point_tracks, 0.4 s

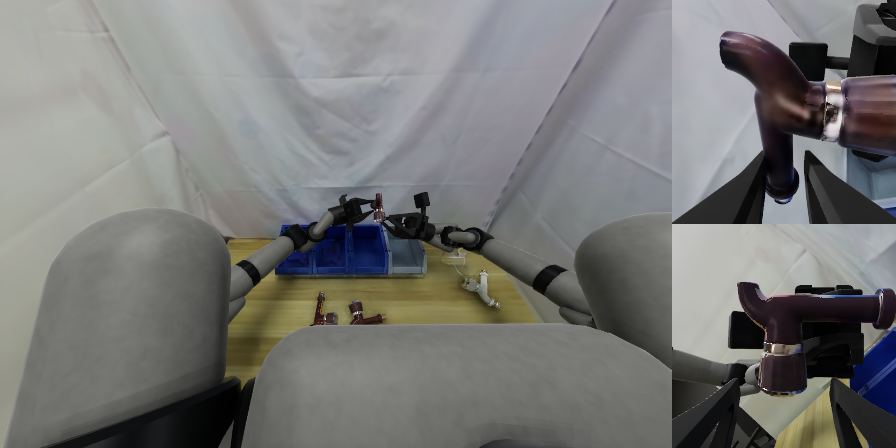R 146 -12 567, -94 -28 -17, -20 7 98, 57. L 112 -55 605, 95 -27 17, 28 96 -3, 23. Base. Camera 617, -1 -69 -72
0: (424.4, 231.4, 0.588)
1: (394.1, 218.4, 0.529)
2: (381.8, 220.9, 0.605)
10: (335.6, 216.4, 0.584)
11: (375.3, 212.8, 0.604)
12: (371.2, 199.0, 0.605)
base: (0.000, 0.000, 0.000)

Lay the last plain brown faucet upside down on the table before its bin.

0: (420.2, 231.2, 0.587)
1: (389.5, 218.0, 0.529)
2: (377.6, 220.7, 0.605)
10: (335.6, 216.3, 0.584)
11: (374.2, 209.1, 0.605)
12: (372.3, 202.7, 0.605)
base: (0.000, 0.000, 0.001)
